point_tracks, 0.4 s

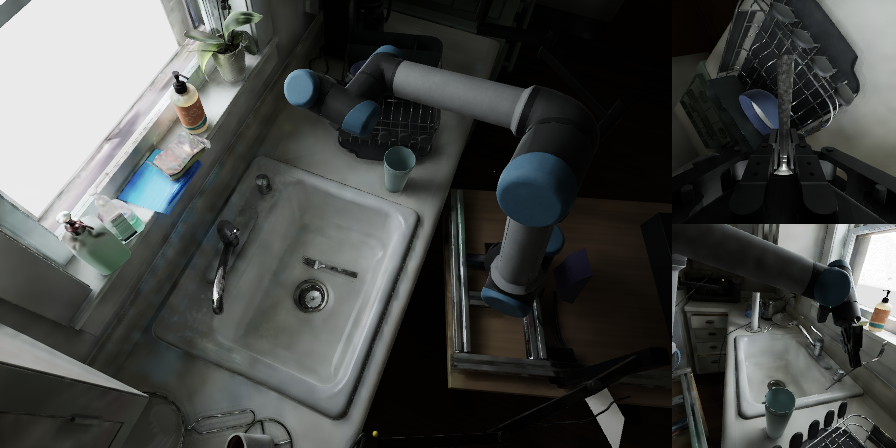R 26 -335 1135, 34 -21 92, -63 67 39, 10. Camera 1142, 0 -45 -89
0: (330.0, 93.9, 1.025)
1: (349.6, 92.4, 1.129)
2: (342.2, 101.5, 1.141)

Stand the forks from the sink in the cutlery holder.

0: (340.1, 52.5, 1.113)
1: (362.1, 49.9, 1.206)
2: (355.9, 52.1, 1.216)
